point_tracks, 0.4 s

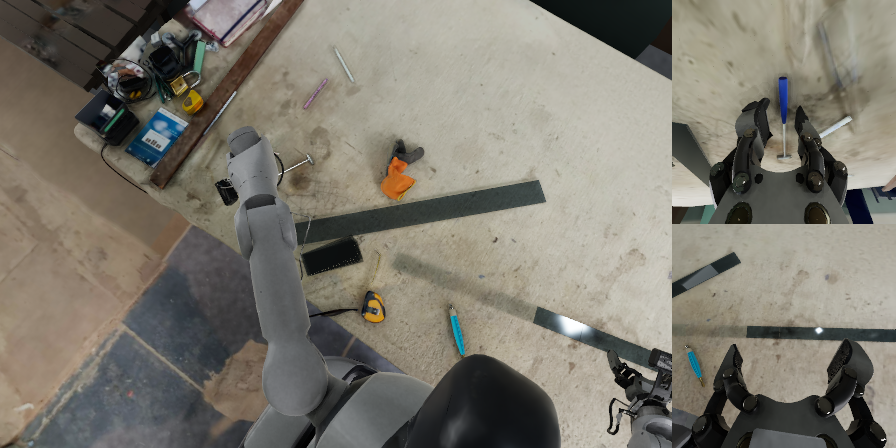R 675 304 1132, 27 -56 78, 94 34 -9, 121. L -218 -123 1481, -2 24 97, -48 -86 20, 32. Camera 1413, 0 -27 -96
0: (649.1, 405.2, 1.038)
1: (606.8, 348.8, 1.138)
2: (669.0, 371.5, 1.126)
10: (256.0, 168.0, 1.365)
11: (257.5, 174.7, 1.487)
12: (265.4, 189.5, 1.476)

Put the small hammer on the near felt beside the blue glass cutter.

10: (256.5, 167.8, 1.369)
11: (260.6, 179.1, 1.487)
12: (263.7, 184.8, 1.483)
